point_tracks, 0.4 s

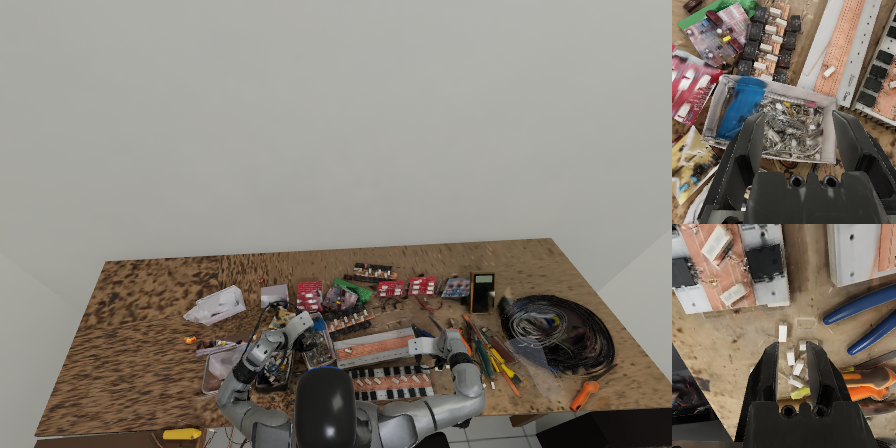R 333 452 1034, 0 68 73, 7 -73 68, 22. L -77 361 1000, 65 17 74, 52 61 -60, 54. Camera 1134, -2 -68 -74
0: (446.4, 346.3, 0.946)
1: (437.8, 367.3, 1.019)
2: (435.9, 354.2, 1.048)
10: (282.8, 340.7, 0.911)
11: (317.6, 346.6, 0.978)
12: (306.6, 327.5, 1.022)

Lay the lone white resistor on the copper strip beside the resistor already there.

0: (450.6, 348.5, 0.947)
1: (442.3, 369.5, 1.020)
2: (440.5, 356.1, 1.049)
10: (282.8, 340.6, 0.911)
11: (317.6, 346.7, 0.977)
12: (306.5, 327.3, 1.022)
